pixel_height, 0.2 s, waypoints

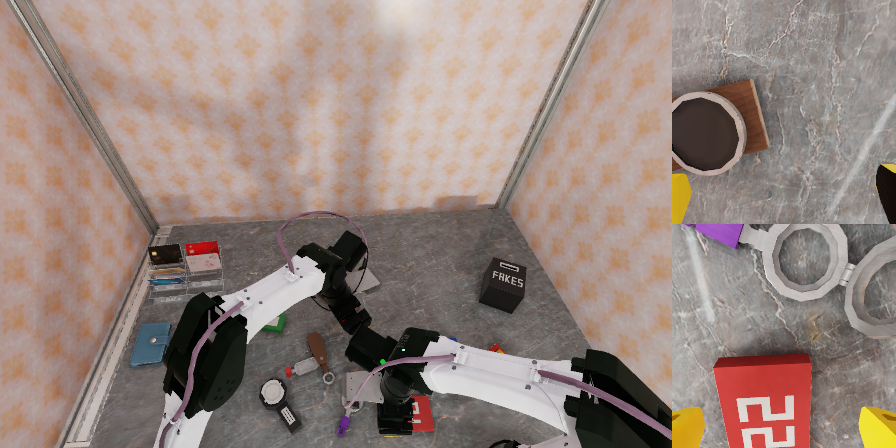R 101 740 212, -4 100 5, 2 -4 100, 78. L 21 721 411, 25 96 15, 52 0 -85, 93. Camera 800, -1 72 69, 100 1 0

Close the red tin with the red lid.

R393407053494499495501 L348309078500501500501
